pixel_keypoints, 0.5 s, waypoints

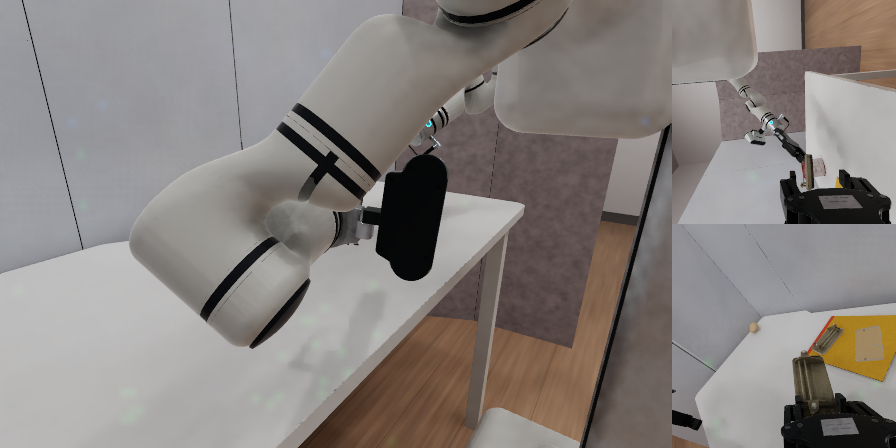R 50 -106 795, -76 60 -24, -11 24 96, 45. L 33 -49 518, 27 -24 93, -11 96 27, 61. Camera 287, 0 -95 -32

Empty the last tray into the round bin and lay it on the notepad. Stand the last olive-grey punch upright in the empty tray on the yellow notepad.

R531388515487441617488439560 L502472487522494491530396489
